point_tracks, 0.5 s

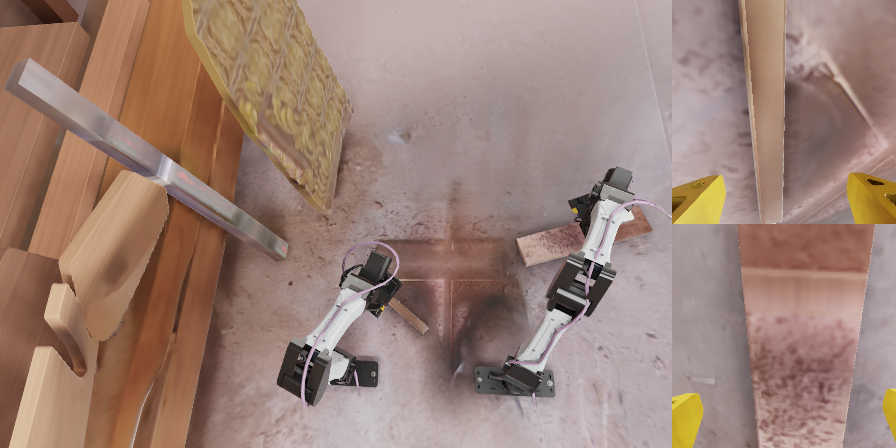R 685 8 1327, 22 26 94, 26 91 -32, 93. L 146 202 1360, 42 21 88, 58 -81 -8, 63. Camera 1420, -17 -38 -91
0: (598.1, 214.5, 1.214)
1: (577.0, 208.2, 1.345)
2: (594.3, 245.9, 1.309)
10: (373.0, 292.0, 1.254)
11: (396.6, 284.0, 1.357)
12: (379.3, 307.5, 1.363)

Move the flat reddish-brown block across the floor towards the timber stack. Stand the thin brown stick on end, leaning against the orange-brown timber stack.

0: (598.9, 215.0, 1.221)
1: (578.1, 208.8, 1.351)
2: (595.1, 246.7, 1.315)
10: (373.0, 292.2, 1.255)
11: (396.2, 285.1, 1.359)
12: (379.0, 308.2, 1.364)
